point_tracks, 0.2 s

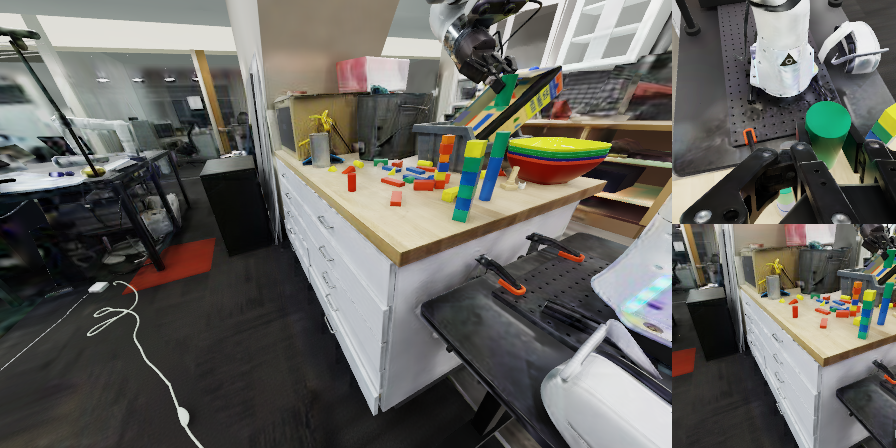R 378 -309 472, 23 89 -39, -97 18 -16, 29. Camera 250, -6 -88 -47
0: (478.4, 54.8, 0.519)
1: (514.1, 85.0, 0.476)
2: (495.7, 86.6, 0.468)

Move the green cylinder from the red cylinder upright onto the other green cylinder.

0: (483.8, 70.1, 0.544)
1: (515.4, 98.2, 0.494)
2: (508.5, 98.7, 0.490)
